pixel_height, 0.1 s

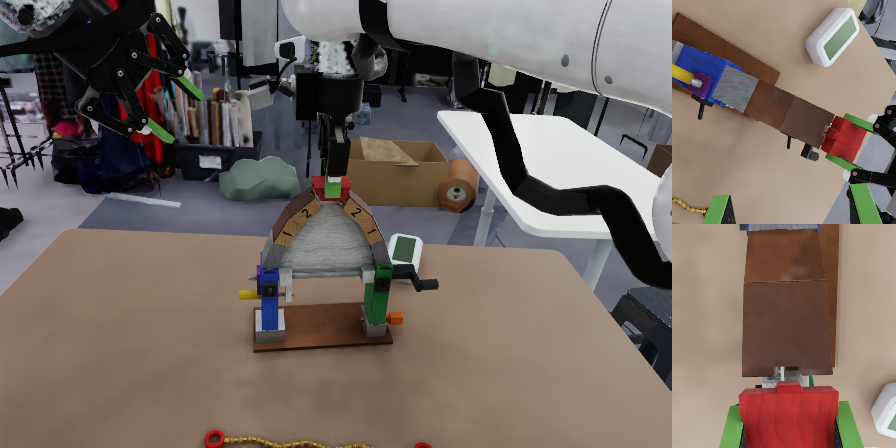R 9 296 651, 0 100 1, -15 0 99, 44. L -183 181 577, 53 74 42, 47 -67 57, 60. Camera 593, 3 49 87, 100 -6 0

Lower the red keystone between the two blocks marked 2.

R330186292500500500460 L180115412500500500499
